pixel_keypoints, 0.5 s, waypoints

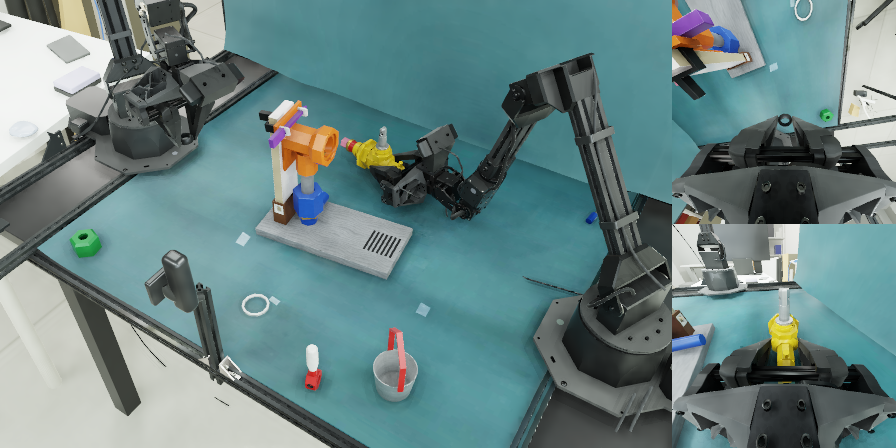R 94 -119 1241, -69 -41 59, 72 -47 51, 40. L -236 -140 998, 0 73 68, -70 48 -52, 23. Camera 796, 0 -73 -69

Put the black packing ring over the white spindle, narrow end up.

R596445499544414508551407491 L333163471338286473356270474
